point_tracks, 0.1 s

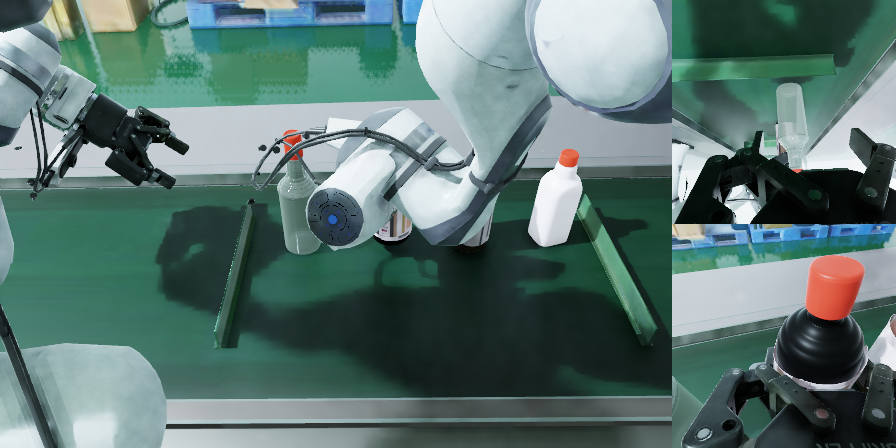R 95 -70 942, 28 -19 94, 96 16 -25, 77. L -257 -93 926, 77 49 41, 4 -67 74, 88. Camera 702, -4 -75 -66
0: (377.6, 191.9, 0.829)
1: (364.4, 178.1, 0.954)
2: (420.8, 186.5, 0.930)
10: (113.3, 127.7, 0.877)
11: (188.5, 149.3, 0.966)
12: (172.7, 188.7, 0.886)

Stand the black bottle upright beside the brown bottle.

0: (375.2, 197.6, 0.843)
1: (373.1, 183.8, 0.963)
2: (405.4, 188.4, 0.949)
10: (113.3, 127.7, 0.878)
11: (188.5, 149.3, 0.966)
12: (172.7, 188.7, 0.887)
